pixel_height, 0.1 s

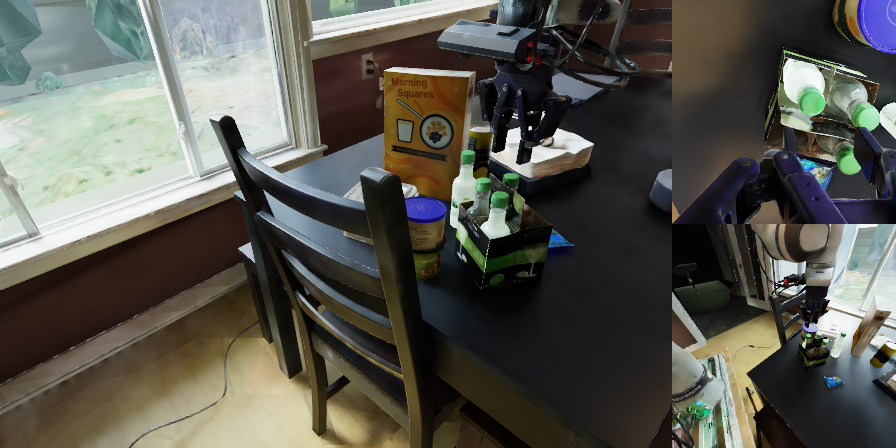R 242 247 559, 0 100 2, -43 -2 90, 45. Camera 489, -4 54 84, 100 8 0

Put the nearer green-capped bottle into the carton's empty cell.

R512153240499500500499
